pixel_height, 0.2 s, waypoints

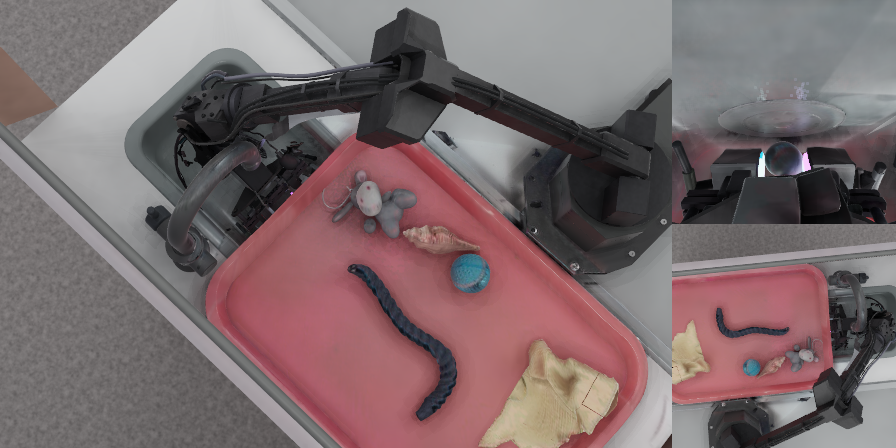R -47 893 201, 61 61 -50, 66 -3 75, 26. Camera 909, 0 98 21, 100 0 0

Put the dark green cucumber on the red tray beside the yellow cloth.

R292209018500501499493
